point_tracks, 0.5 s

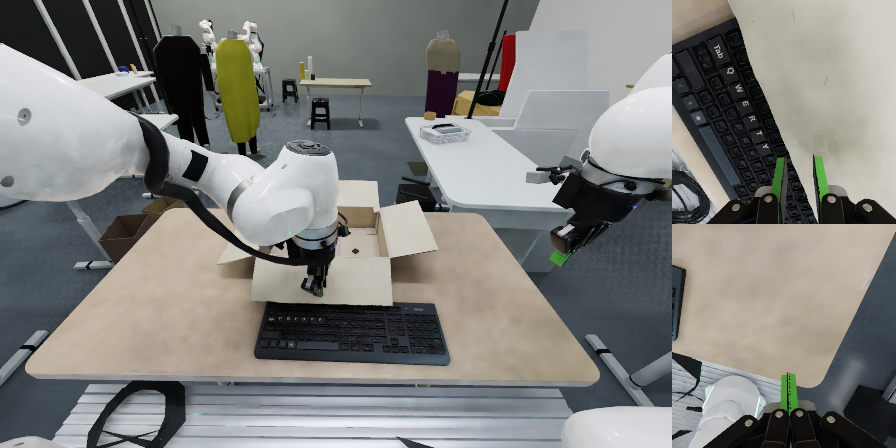R 446 67 514, -2 79 61, 94 -20 28, 0. L -38 148 604, -1 76 65, 29 -62 73, 25. Camera 574, 2 -79 -61
0: (597.9, 207.8, 0.441)
1: (556.0, 258.8, 0.512)
2: (563.0, 256.5, 0.517)
10: (318.0, 251.5, 0.526)
11: (322.9, 279.4, 0.620)
12: (316.4, 294.9, 0.587)

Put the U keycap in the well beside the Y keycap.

0: (597.9, 207.9, 0.441)
1: (555.8, 258.9, 0.512)
2: (562.9, 256.5, 0.517)
10: (317.5, 214.9, 0.545)
11: (325.0, 249.4, 0.635)
12: (312.8, 260.0, 0.607)
